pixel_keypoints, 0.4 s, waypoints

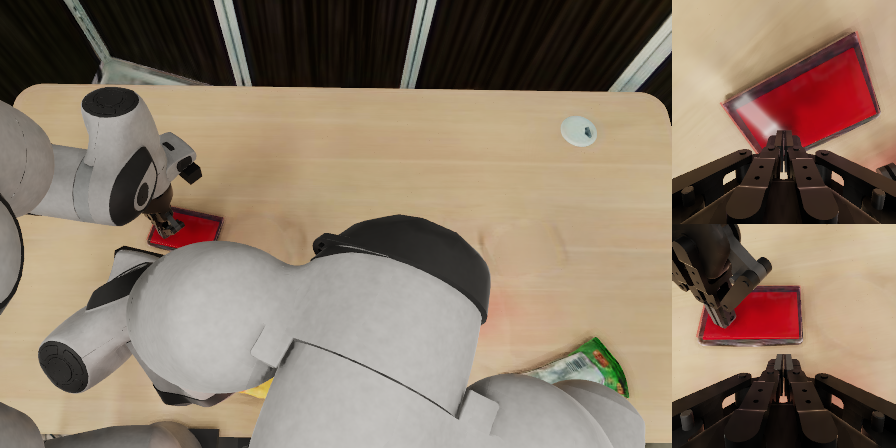R -266 83 881, 13 -24 96, 97 22 -8, 1. L -319 9 929, -8 51 85, 75 59 -28, 1. Camera 900, 0 -37 -93

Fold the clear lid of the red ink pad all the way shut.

R345609474371577480380579480 L322448461339509466335501466
